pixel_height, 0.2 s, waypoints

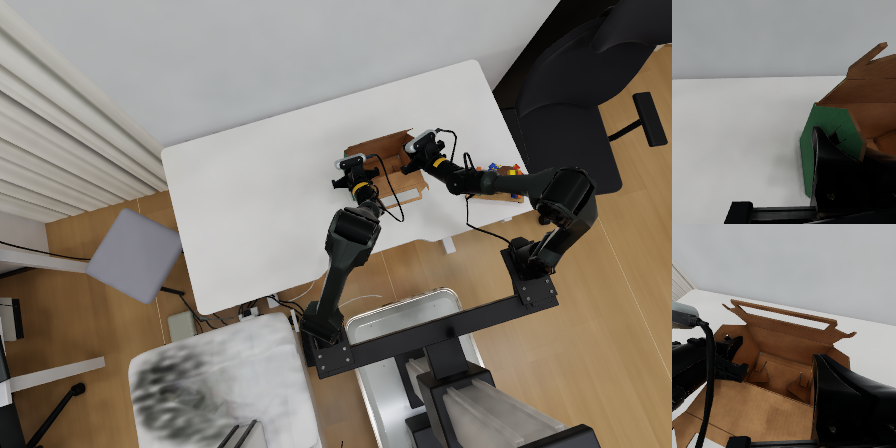R 214 1020 444, -49 59 65, 81 2 59, 0. L 45 1092 419, -25 57 78, 95 0 30, 3. Camera 1255, 0 98 21, 100 0 0

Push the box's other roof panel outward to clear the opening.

R404147231500500500500 L349165163499500500497
